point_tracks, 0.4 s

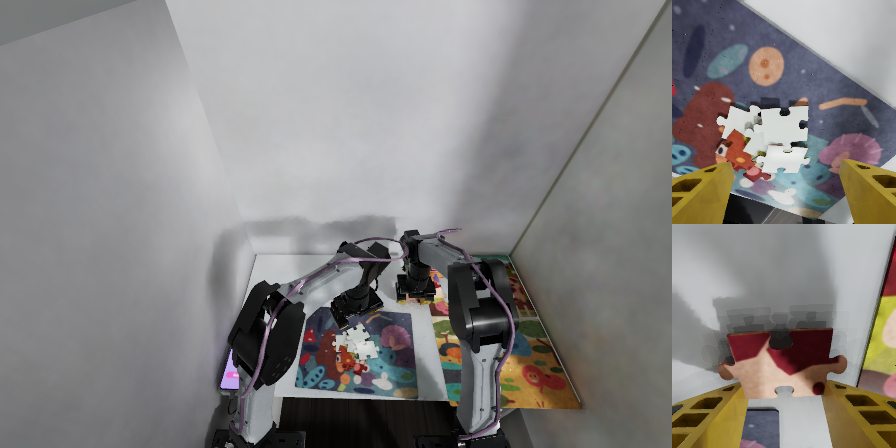R 232 234 892, 4 74 67, 100 1 -7, 49. L 55 248 784, 4 71 71, 89 -34 29, 72. Camera 821, -3 -71 -71
0: (417.9, 276.2, 0.812)
1: (400.7, 300.6, 0.894)
2: (423.8, 301.2, 0.889)
10: (357.1, 292.6, 0.699)
11: (371.3, 309.5, 0.797)
12: (341.5, 324.5, 0.770)

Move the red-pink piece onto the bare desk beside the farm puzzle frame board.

0: (416.8, 276.3, 0.815)
1: (401.6, 300.5, 0.898)
2: (422.3, 300.3, 0.894)
10: (357.2, 296.2, 0.713)
11: (370.2, 311.6, 0.814)
12: (342.1, 328.4, 0.782)
